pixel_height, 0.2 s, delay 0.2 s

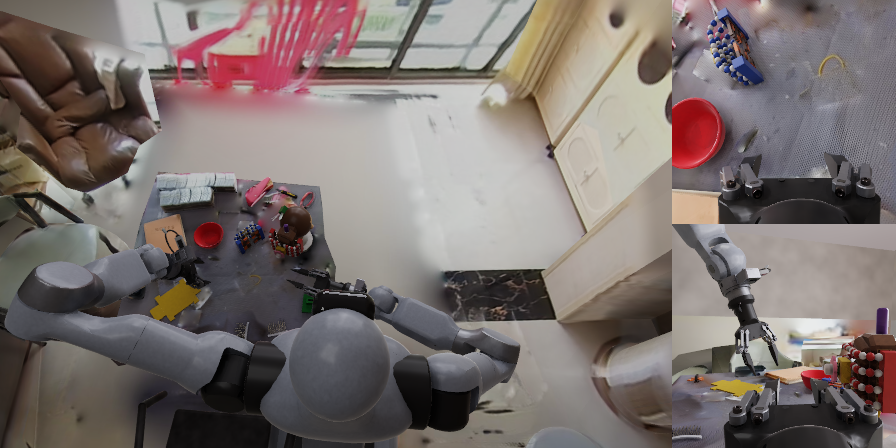R -132 1158 507, -95 -2 31, 31 -3 95, 36. L -427 1207 538, 21 92 32, 40 22 -89, 71. Camera 1291, 1 86 52, 100 -1 0

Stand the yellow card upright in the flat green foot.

R289279135533496492499 L195277075476479509501
